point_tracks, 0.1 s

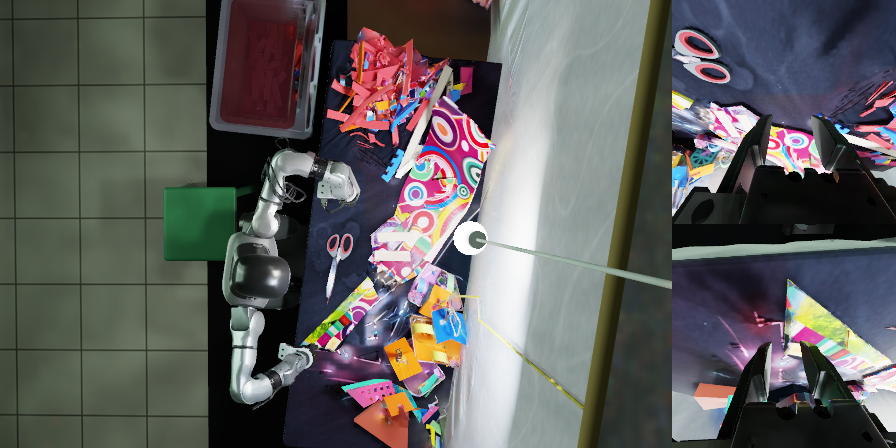R -67 411 1982, 34 -2 94, 19 -98 -9, 30. L 52 -90 1889, 23 6 97, 10 -99 4, 44. Camera 2006, -3 2 -100
0: (300.5, 360.2, 1.870)
1: (313.8, 359.1, 1.985)
2: (316.7, 344.1, 1.980)
10: (344.7, 190.4, 1.772)
11: (354.0, 184.5, 1.890)
12: (352.0, 205.1, 1.887)

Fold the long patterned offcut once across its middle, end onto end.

0: (300.9, 359.8, 1.875)
1: (314.3, 358.9, 1.989)
2: (317.1, 344.2, 1.985)
10: (344.6, 190.4, 1.772)
11: (354.0, 184.4, 1.890)
12: (352.0, 205.3, 1.887)
